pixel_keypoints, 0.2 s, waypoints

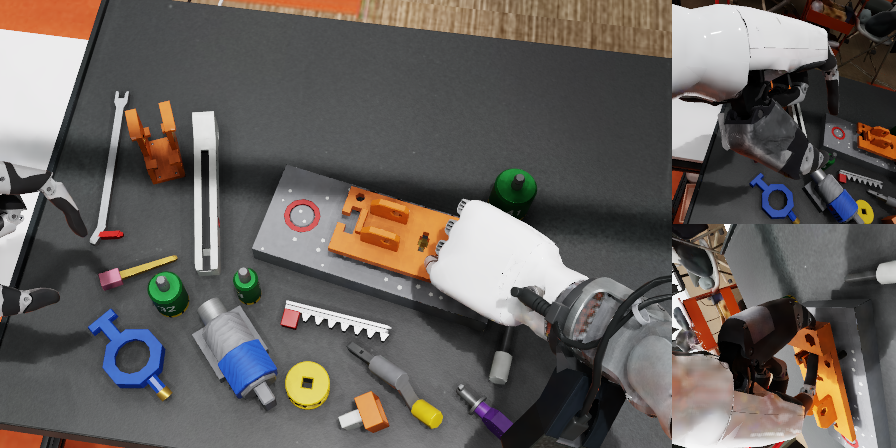R 127 47 752, 14 4 99, -90 -42 15, 28, tips 11 81 183, 0 125 182, -11 82 116, -28 85 117, -46 87 119. L -193 25 590, 75 38 54, -36 92 -16, 41, tips 6 -72 186, -4 -132 182, -16 -84 118, -33 -83 117, -51 -87 118. Camera 765, 0 -41 -91

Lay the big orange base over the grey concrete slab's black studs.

R644588502649590504629575499t500500500i500500500 L099451500212609501245499499t500501500i500500500
